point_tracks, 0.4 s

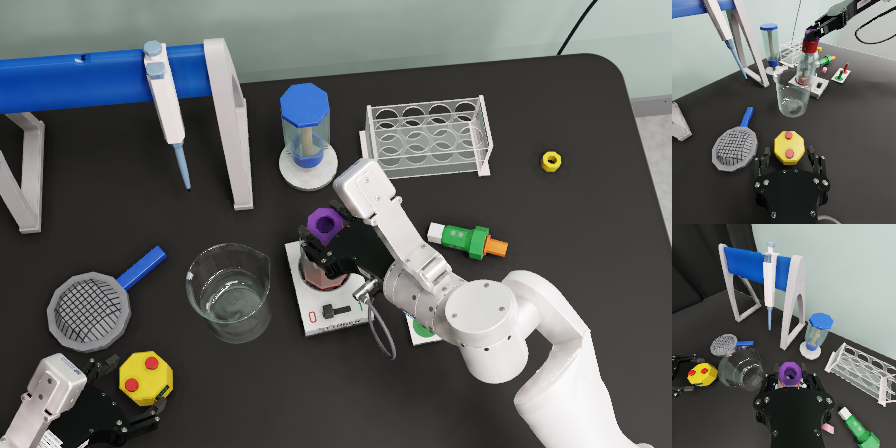R -12 1 916, -59 -39 71, 73 -62 27, 39. L -238 190 953, 53 -38 76, 78 58 -25, 70. Camera 1007, 0 -39 -92
0: (394.2, 270.3, 0.831)
1: (306.1, 241.2, 0.908)
2: (344.9, 208.3, 0.924)
10: (50.3, 447.1, 0.861)
11: (160.0, 411.6, 0.942)
12: (104.5, 362.7, 0.964)

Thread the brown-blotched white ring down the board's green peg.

0: (398.6, 247.9, 0.773)
1: (307.7, 214.9, 0.851)
2: (341.3, 186.9, 0.864)
10: (72.7, 469.9, 0.794)
11: (189.1, 429.7, 0.874)
12: (128.4, 376.1, 0.896)
